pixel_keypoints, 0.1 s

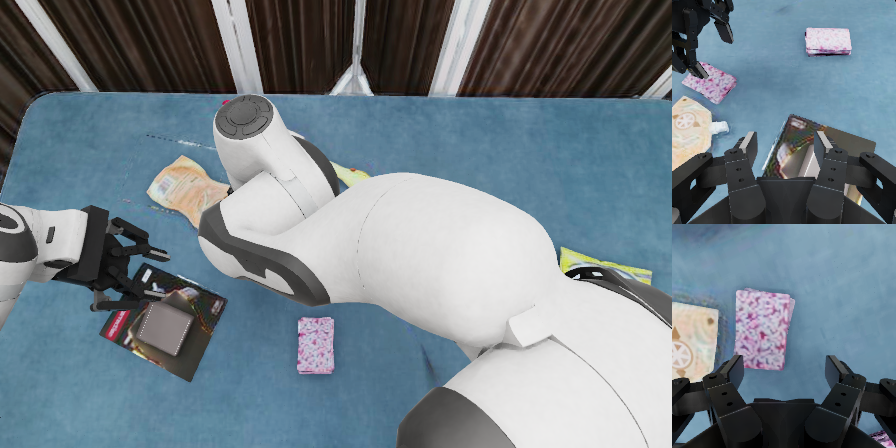R -109 -4 872, -1 37 93, 92 36 -13, 72. L -278 80 762, 59 29 75, 0 93 -36, 52. Camera 874, 1 -36 -93

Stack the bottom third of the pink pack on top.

R424442521413471519455500518 L246549500319611500325544500
